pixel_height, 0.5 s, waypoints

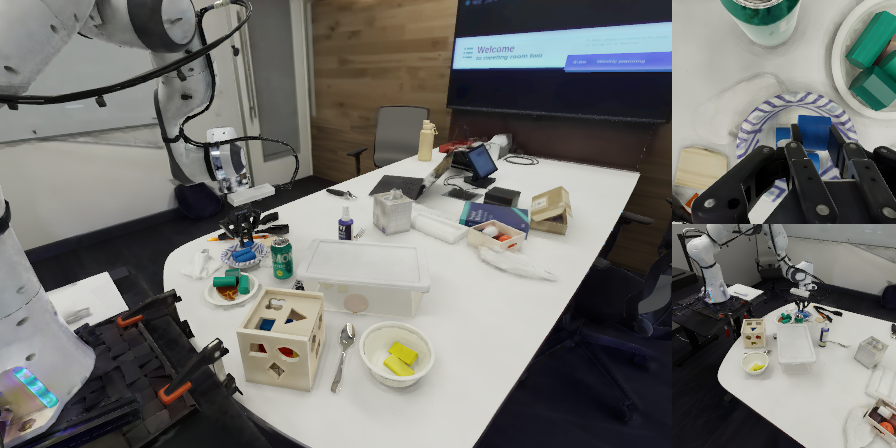R -290 492 881, 11 99 -10, -69 0 -72, 28. Camera 586, -1 44 90, 100 2 0

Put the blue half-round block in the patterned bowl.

R250257032499500499472
